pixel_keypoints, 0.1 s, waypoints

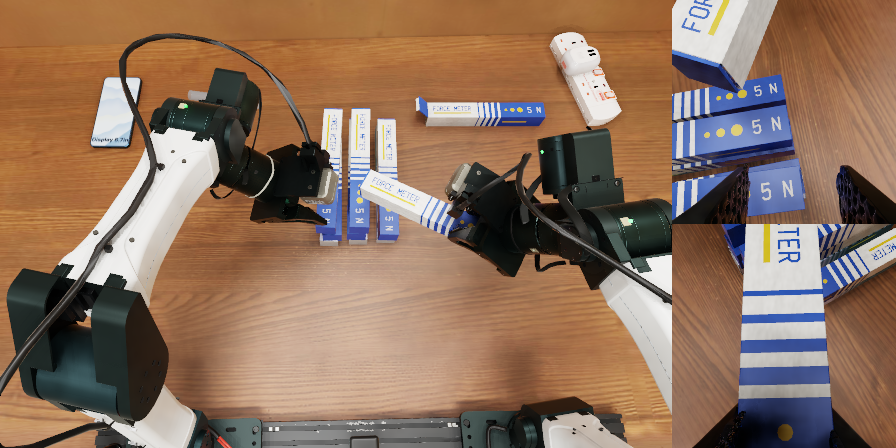R 173 5 643, -46 0 89, 49 -83 25, 32. L -23 -27 680, 72 32 62, -18 94 -28, 42. Camera 801, -1 -34 -94

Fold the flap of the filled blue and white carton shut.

R668486513597489520621457515 L380441468441517494445453500
